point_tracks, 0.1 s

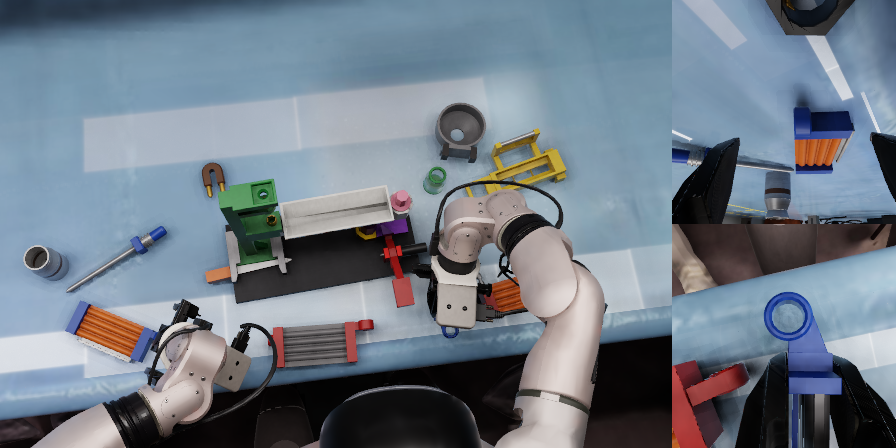R 152 125 928, -5 72 69, -99 -10 3, 19. L -231 159 893, -47 7 88, -36 90 -26, 80. Camera 952, 0 -28 -96
0: (458.7, 253.9, 0.845)
1: (457.2, 313.8, 0.927)
2: (429.5, 310.8, 0.929)
10: (189.8, 349.7, 0.787)
11: (150.0, 375.5, 0.880)
12: (181.4, 306.6, 0.906)

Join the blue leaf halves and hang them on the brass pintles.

0: (458.7, 253.8, 0.845)
1: (450.4, 312.9, 0.928)
2: (436.2, 311.4, 0.928)
10: (188.5, 349.3, 0.793)
11: (155.4, 361.0, 0.891)
12: (174.5, 319.6, 0.906)
